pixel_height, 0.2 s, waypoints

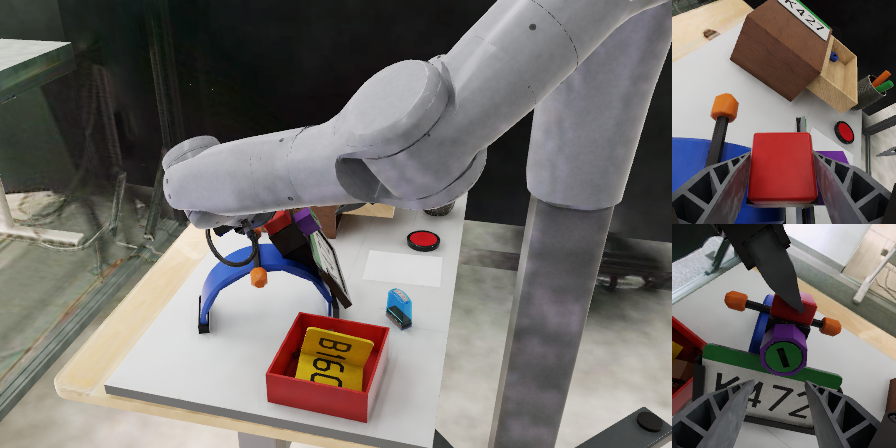R 1 472 905, -70 71 -5, -30 -22 93, 35. L -99 492 888, 23 61 76, 85 -50 14, 42. Camera 680, 0 49 87, 100 0 0

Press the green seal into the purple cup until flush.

R341201204499504499470 L276218188500500500516
